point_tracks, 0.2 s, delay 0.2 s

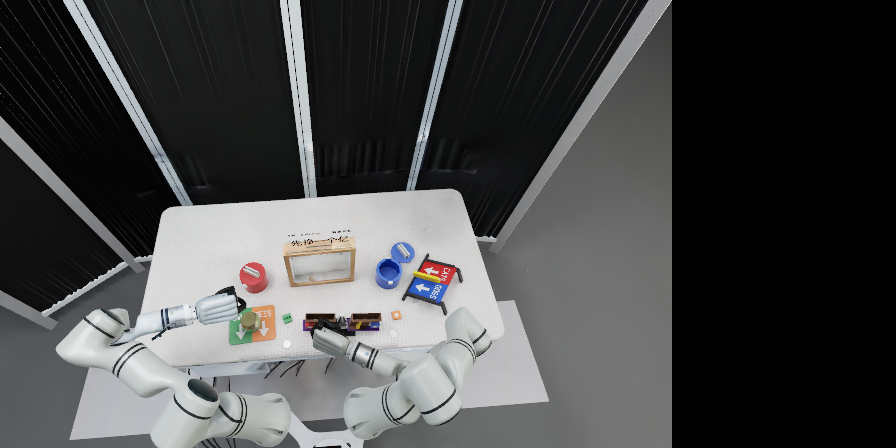R -29 308 1189, -7 -18 98, -100 -1 -7, 20, tips -15 98 108, -32 117 133, -29 87 77, -41 86 60, -60 81 54. L -308 221 1141, 8 3 100, 99 10 -8, 22, tips 16 95 110, 41 114 137, 36 84 80, 49 85 63, 64 81 53. Camera 1233, -1 -55 -83
0: (328.5, 341.6, 1.071)
1: (333.1, 323.0, 1.190)
2: (320.1, 323.2, 1.187)
3: (-0.015, 0.098, 0.108)
4: (-0.032, 0.117, 0.133)
5: (-0.029, 0.087, 0.077)
6: (-0.041, 0.086, 0.060)
7: (-0.060, 0.081, 0.054)
10: (217.2, 305.0, 1.022)
11: (239.8, 298.7, 1.139)
12: (226.1, 297.0, 1.143)
13: (0.016, 0.095, 0.110)
14: (0.041, 0.114, 0.137)
15: (0.036, 0.084, 0.080)
16: (0.049, 0.085, 0.063)
17: (0.064, 0.081, 0.053)

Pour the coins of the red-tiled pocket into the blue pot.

0: (328.4, 340.7, 1.073)
1: (329.7, 322.3, 1.192)
2: (323.3, 322.3, 1.190)
3: (-0.013, 0.100, 0.102)
4: (-0.031, 0.110, 0.130)
7: (-0.060, 0.081, 0.055)
10: (217.2, 305.1, 1.022)
11: (240.3, 298.8, 1.139)
12: (225.5, 297.0, 1.143)
13: (0.016, 0.095, 0.109)
